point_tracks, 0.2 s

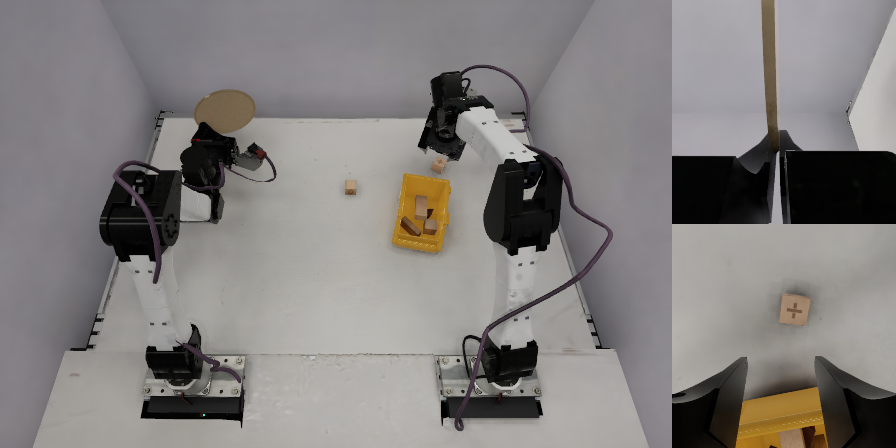R 264 -185 988, 20 -2 98, 92 35 -18, 56. L -326 -240 953, 1 -86 51, 0 51 86, 5. Camera 870, 0 -49 -87
0: (441.1, 144.6, 0.870)
1: (423.8, 148.3, 0.995)
2: (451.9, 157.6, 0.981)
10: (196.3, 165.5, 0.891)
11: (207.4, 131.6, 0.963)
12: (204.6, 124.5, 0.942)

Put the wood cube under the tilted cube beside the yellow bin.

0: (442.1, 142.8, 0.893)
1: (429.1, 146.5, 1.018)
2: (456.0, 157.4, 0.999)
10: (196.4, 164.9, 0.890)
11: (207.4, 130.4, 0.960)
12: (205.0, 124.6, 0.942)
